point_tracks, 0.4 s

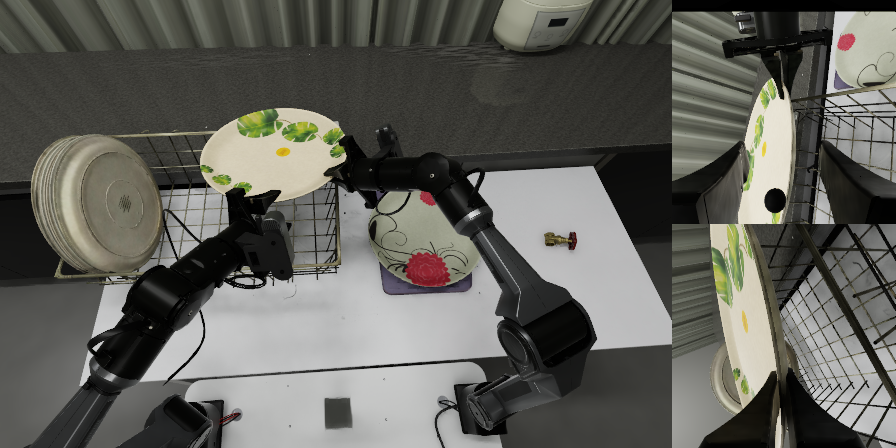R -9 -98 681, -74 -10 66, 37 76 53, 3. L -95 -19 571, 45 -50 74, 17 86 48, 55. Camera 865, 0 -47 -88
0: (382.7, 173.8, 0.602)
1: (329.2, 168.7, 0.675)
2: (333.6, 178.5, 0.687)
10: (227.4, 253.8, 0.482)
11: (283.3, 232.2, 0.589)
12: (271.7, 191.5, 0.553)

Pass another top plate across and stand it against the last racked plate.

0: (384.7, 170.1, 0.588)
1: (329.5, 162.8, 0.660)
2: (333.2, 171.6, 0.671)
10: (226.3, 252.7, 0.482)
11: (281.4, 229.7, 0.589)
12: (269.6, 189.1, 0.551)
